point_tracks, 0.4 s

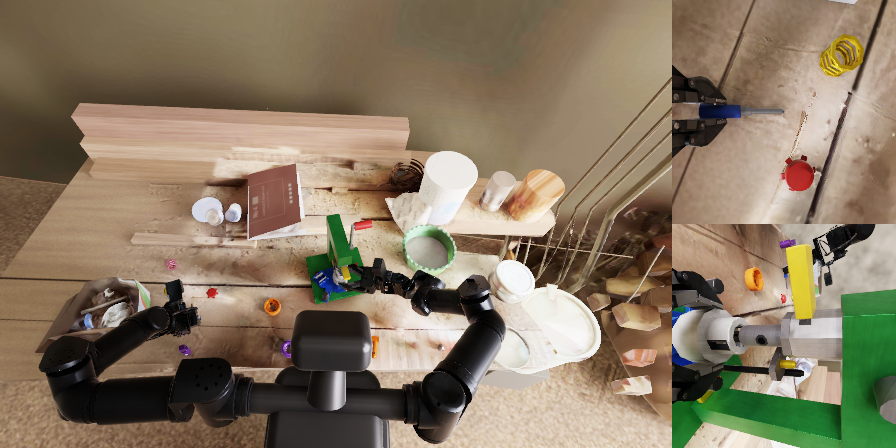R 27 191 1297, -94 -8 34, 27 -79 55, 56. L -506 352 1268, -11 34 94, 94 -26 20, 15. Camera 1276, 2 -56 -83
0: (375.7, 281.3, 1.256)
1: (340.7, 286.0, 1.276)
2: (346.2, 267.7, 1.318)
10: (183.4, 320.2, 1.156)
11: (198.3, 321.5, 1.272)
12: (188.2, 324.7, 1.265)

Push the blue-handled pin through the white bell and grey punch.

0: (375.7, 281.3, 1.256)
1: (341.3, 284.3, 1.280)
2: (345.7, 269.4, 1.314)
10: (187.5, 313.5, 1.126)
11: (201.6, 316.0, 1.241)
12: (195.6, 317.2, 1.238)
